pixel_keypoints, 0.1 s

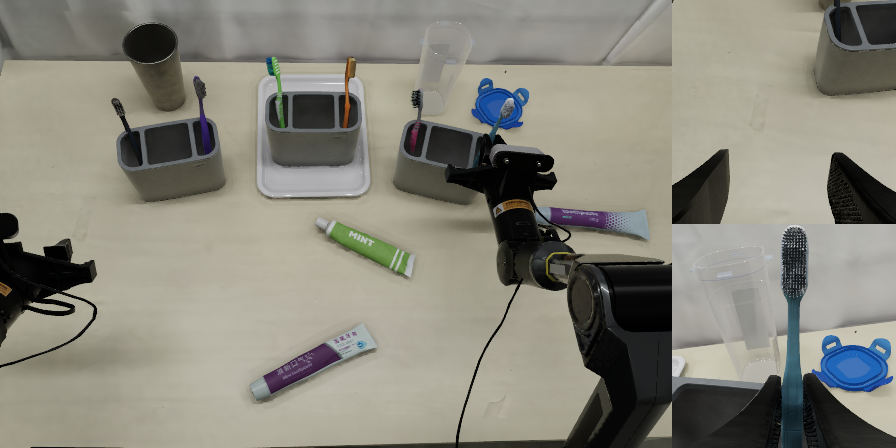R 240 -123 894, -4 -79 62, 99 7 16, 11. L -365 33 720, -9 -36 93, 100 -6 8, 50. Camera 879, 5 -42 -90

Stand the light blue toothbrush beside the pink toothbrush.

R672470500649381501661383499 L165606503239538503178543503
